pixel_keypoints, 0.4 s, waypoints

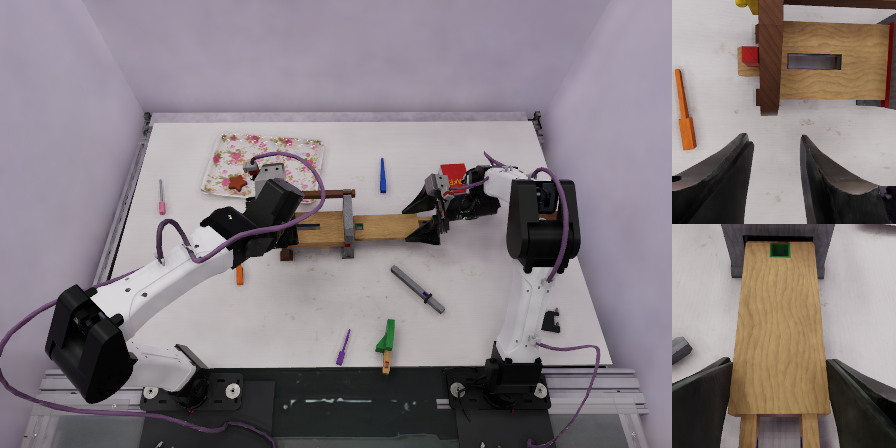R 170 0 1051, -97 16 19, -4 -85 52, 64. L -114 15 922, 3 -21 98, 99 -10 -5, 37. Camera 952, 0 -53 -85

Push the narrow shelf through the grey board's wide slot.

R624487500573511510571489490 L438533524457507523433509519
